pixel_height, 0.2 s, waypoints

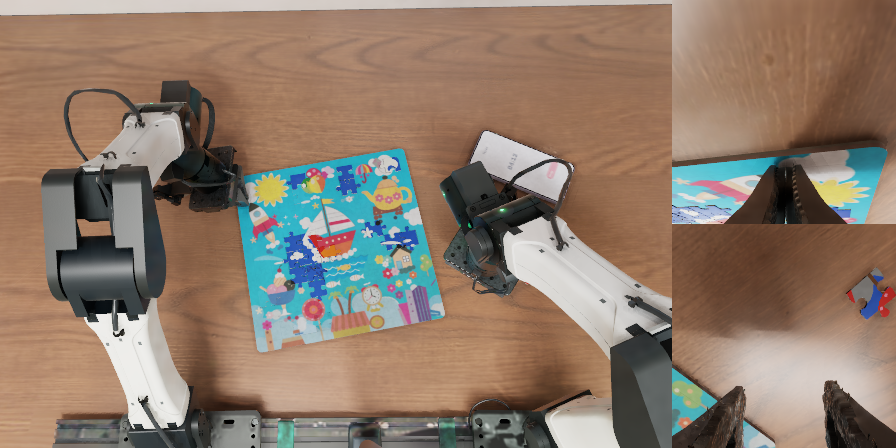R 209 828 218, 14 98 10, 82 -6 -56, 42. L -173 870 346, 37 93 -4, 7 2 100, 0. Camera 890, -1 95 33, 100 2 0

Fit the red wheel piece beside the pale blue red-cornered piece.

R522266048502559498501 L239205007498501504500
